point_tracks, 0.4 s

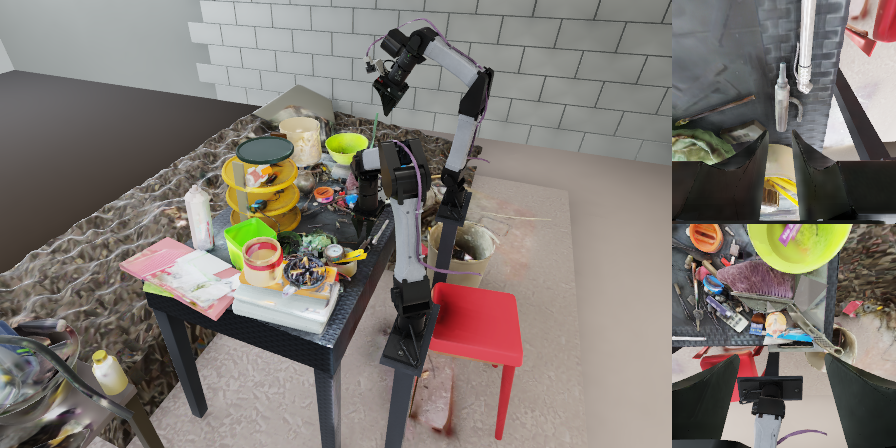R 187 -407 1401, -45 59 67, 39 -55 74, 87. L 86 32 1243, 5 77 64, 89 25 -38, 23. Camera 807, -1 -81 -58
0: (409.0, 78.7, 1.321)
1: (384.8, 112.6, 1.362)
2: (393.8, 102.4, 1.441)
10: (363.5, 203.3, 1.166)
11: (370.3, 236.2, 1.235)
12: (357.5, 232.5, 1.251)

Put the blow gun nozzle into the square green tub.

0: (409.0, 78.7, 1.321)
1: (384.8, 112.5, 1.362)
2: (393.8, 102.4, 1.441)
10: (363.6, 207.7, 1.177)
11: (370.5, 240.1, 1.245)
12: (357.9, 236.4, 1.262)
